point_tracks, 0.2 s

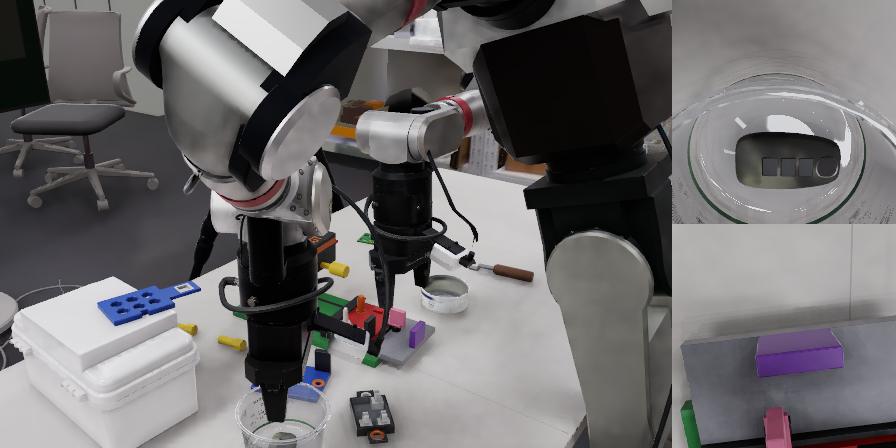R 103 102 1020, 4 95 30, -64 26 -72, 86. L -67 200 790, 0 92 39, -9 39 -92, 65. Camera 590, 0 -92 -39
0: (401.4, 215.7, 0.983)
1: (421.0, 278.6, 1.058)
2: (381.9, 301.3, 0.982)
10: (276.8, 303.3, 0.743)
11: (273.8, 413.4, 0.751)
12: (286.0, 369.6, 0.829)

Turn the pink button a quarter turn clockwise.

0: (401.2, 221.2, 0.980)
1: (414.5, 279.3, 1.067)
2: (381.5, 306.4, 0.985)
10: (276.7, 303.3, 0.743)
11: (273.9, 413.4, 0.751)
12: (285.9, 369.6, 0.829)
